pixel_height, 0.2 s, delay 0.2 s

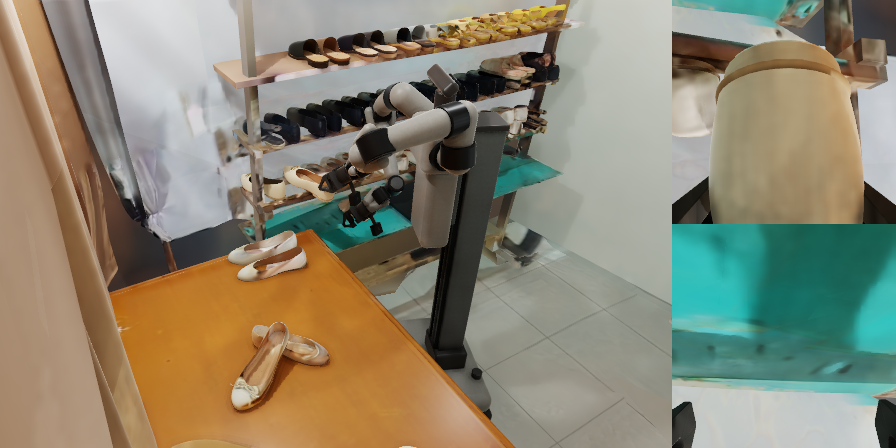R 62 1089 1618, -44 79 42, -69 0 -73, 79. L -35 867 1512, -63 63 46, -61 -3 -79, 53. Camera 1191, 0 56 83, 100 0 0

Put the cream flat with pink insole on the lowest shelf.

R352220102500500500501 L324183321501504500459
